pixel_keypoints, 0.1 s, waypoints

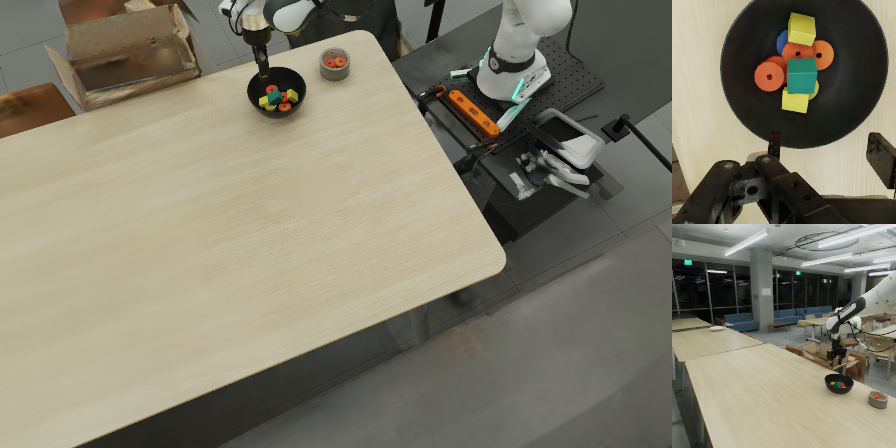R -202 -419 1496, -2 49 87, 25 85 -47, 62. Camera 1303, 0 -45 -89

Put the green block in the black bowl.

R416203477420234483426277478
